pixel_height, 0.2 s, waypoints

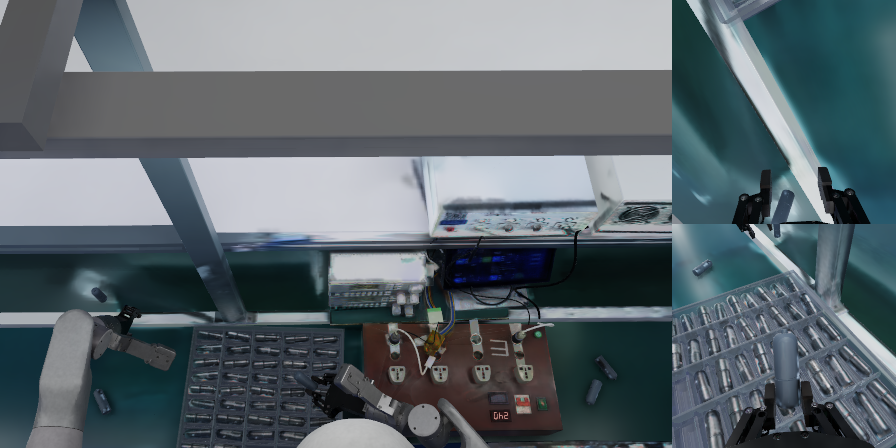R -27 1201 242, -83 43 37, 42 3 91, 21. L -444 1250 387, 0 93 36, -41 33 -85, 39. Camera 1351, 1 89 46, 100 -1 0

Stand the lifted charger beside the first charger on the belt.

R316387149500500500486 L145335105495482475502
